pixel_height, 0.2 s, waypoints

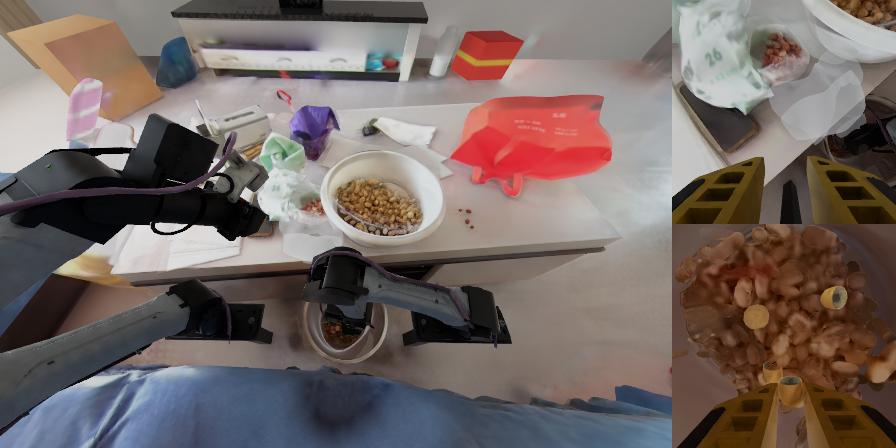R 42 870 127, -10 99 1, 17 1 99, 15. L -173 357 256, 32 83 46, 82 1 -58, 27. Camera 980, -1 84 55, 100 1 0

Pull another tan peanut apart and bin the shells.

R350323110500500499498 L254215622500501499501
